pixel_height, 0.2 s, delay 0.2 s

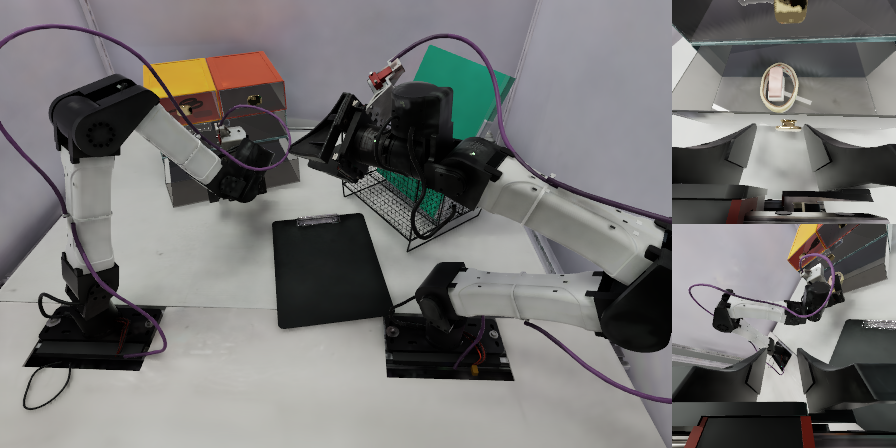R -44 339 567, -79 11 60, 47 74 48, 50. L -255 594 838, -37 35 86, 92 5 38, 74. Camera 637, 0 65 76, 100 0 0

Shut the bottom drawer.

R308153297500500500499 L234168050503504495499
